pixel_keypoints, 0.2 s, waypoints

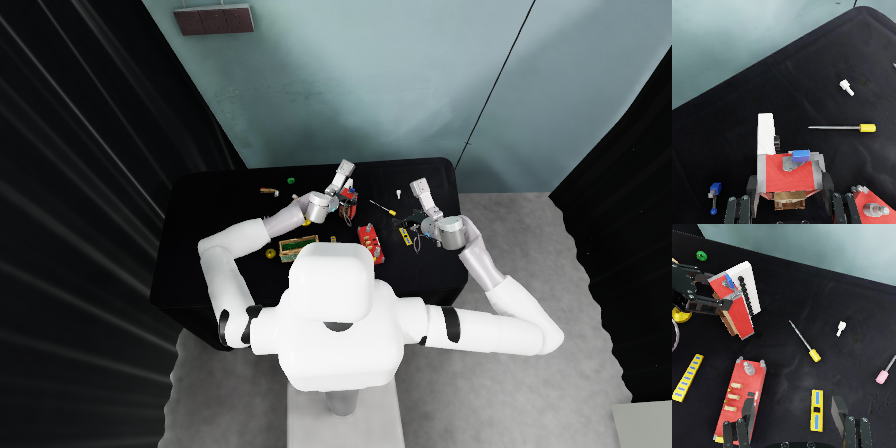R 233 -24 1218, -31 -19 93, 89 -40 21, 72. L 37 -100 1334, 37 -19 91, 86 45 -25, 60. Camera 1278, 0 -48 -88

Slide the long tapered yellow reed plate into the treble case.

R588499500557497500581481500 L498466501514463505505455497
